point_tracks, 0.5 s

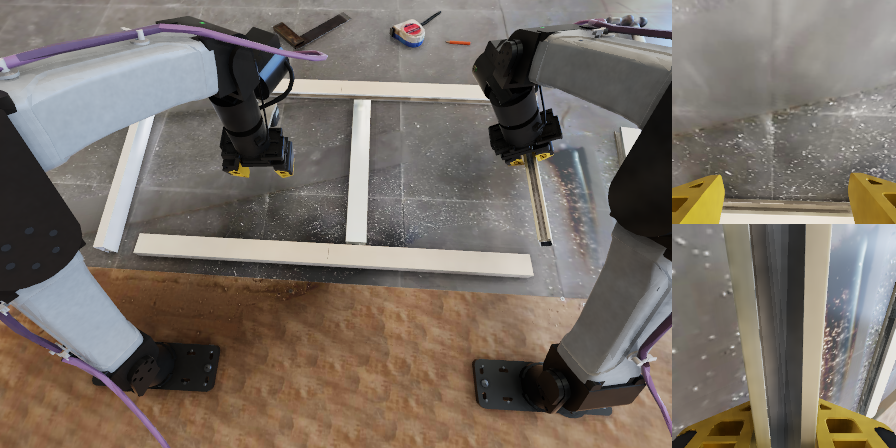R 373 -130 574, 61 35 71, 78 -17 -60, 18. L -133 -99 557, 2 38 92, 100 0 -2, 59. Camera 566, -3 -37 -93
0: (518.7, 119.0, 0.489)
1: (518.5, 159.5, 0.585)
2: (541.8, 153.5, 0.562)
10: (245.5, 126.8, 0.446)
11: (285.8, 170.7, 0.556)
12: (243.6, 170.7, 0.558)

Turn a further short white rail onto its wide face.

0: (492.1, 125.8, 0.512)
1: (513.8, 158.0, 0.590)
2: (525.0, 153.9, 0.575)
10: (192.9, 116.9, 0.435)
11: (245.2, 159.8, 0.547)
12: (203.2, 159.3, 0.550)
